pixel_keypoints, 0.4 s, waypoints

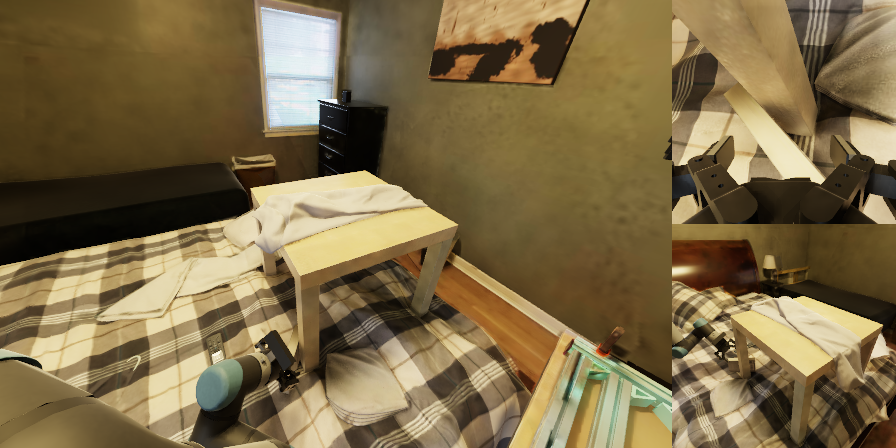R -139 388 726, 29 31 91, 63 65 -42, 85. Camera 793, 5 -86 -51

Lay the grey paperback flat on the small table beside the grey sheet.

R420795388422737403461755438
